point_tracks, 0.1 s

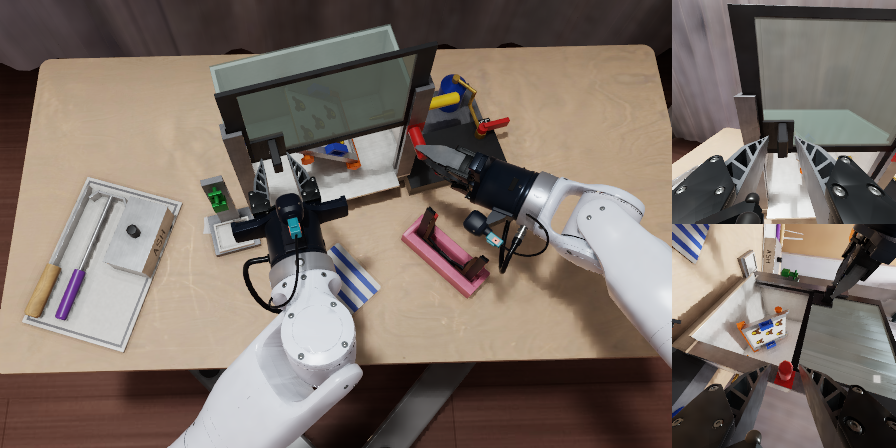R 125 -97 839, -84 -43 34, -26 -23 -94, 33. L -76 -76 779, -26 -83 50, 97 -25 8, 32. Camera 990, 0 -32 -95
0: (505.3, 189.6, 0.799)
1: (427.5, 160.7, 0.864)
2: (422.9, 147.9, 0.815)
10: (297.8, 243.7, 0.719)
11: (296.5, 161.0, 0.781)
12: (257.5, 170.6, 0.777)

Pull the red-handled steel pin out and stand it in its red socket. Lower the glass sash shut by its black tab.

0: (502.0, 182.9, 0.801)
1: (423.4, 151.0, 0.853)
2: (421.3, 145.0, 0.830)
10: (295.1, 236.0, 0.725)
11: (282.0, 157.4, 0.786)
12: (267.1, 161.1, 0.784)
